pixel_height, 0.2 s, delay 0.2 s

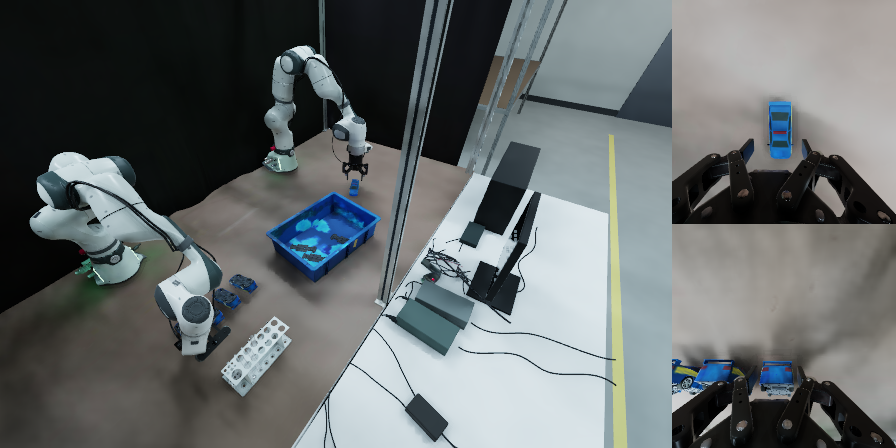R -489 987 513, -38 89 27, -57 1 -82, 66. L 111 940 1443, 0 100 1, 99 0 -15, 78. Camera 1020, 0 67 75, 100 0 0

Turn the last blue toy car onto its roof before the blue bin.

R191326092500500500500 L354187023500500500501
